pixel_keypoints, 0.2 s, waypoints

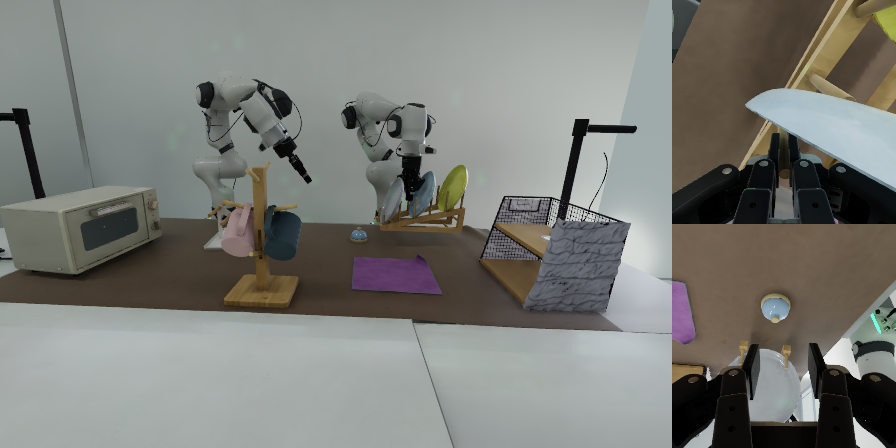R -105 -165 1225, 55 76 35, -20 -28 94, 40. L 288 -104 1310, -1 96 27, 52 24 -82, 9. Camera 425, 2 -96 -28

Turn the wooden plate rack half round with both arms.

R452392500473435504471431496 L577407504576452505574452499
